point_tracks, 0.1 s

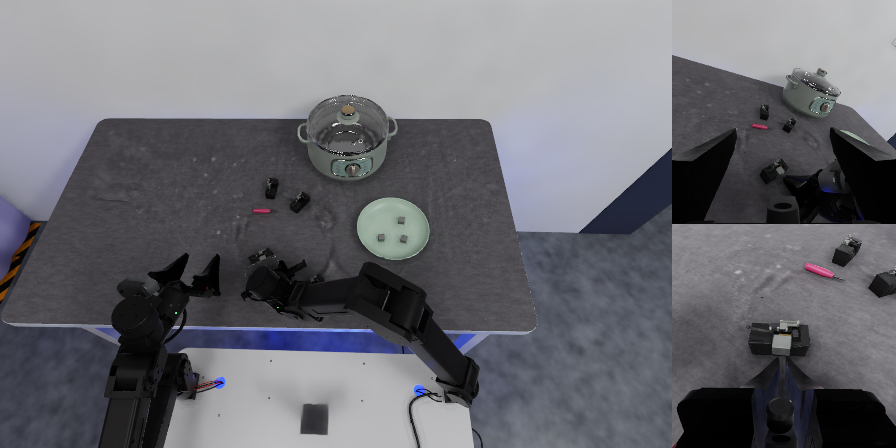R -179 112 985, -39 -32 86, 87 -44 23, 5. L -287 76 797, 31 -74 60, 89 0 -47, 88. Camera 926, -1 -52 -86
0: (279.3, 288.5, 0.881)
1: (263.2, 269.1, 0.982)
2: (271.8, 264.8, 0.987)
10: (167.1, 309.6, 0.725)
11: (218.9, 261.1, 0.772)
12: (182.3, 258.9, 0.822)

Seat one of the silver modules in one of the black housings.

0: (279.4, 288.2, 0.879)
1: (263.6, 268.3, 0.980)
2: (271.3, 264.4, 0.985)
